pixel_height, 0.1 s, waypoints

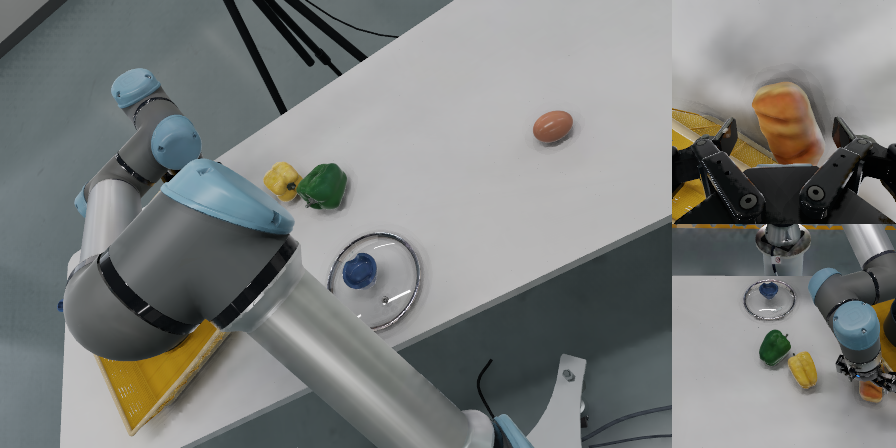R -710 706 564, -29 95 -15, 94 25 -24, 88. Camera 760, -44 77 46, 87 50 0

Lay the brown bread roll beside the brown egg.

R212203039500500500501
